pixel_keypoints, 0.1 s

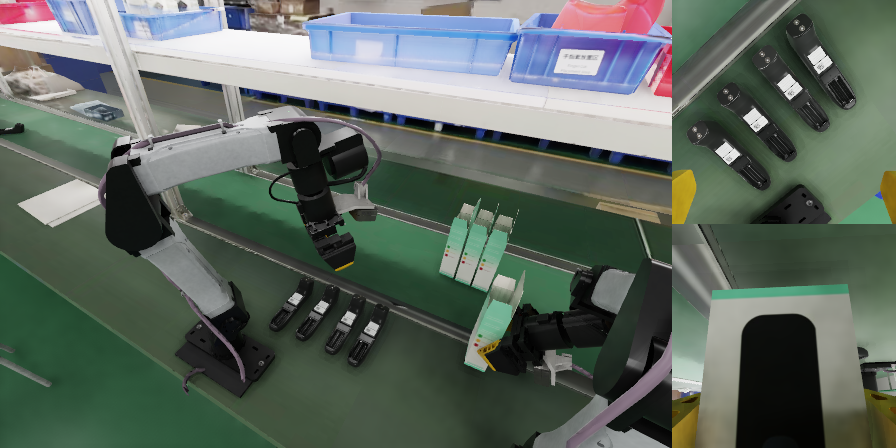R 290 218 621, -61 35 71, -50 51 -69, 66. L -7 48 627, 24 79 57, 34 48 -81, 93. Camera 636, 0 -80 -61

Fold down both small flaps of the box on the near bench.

R712675477648659479639709486 L489462483518569473500516488
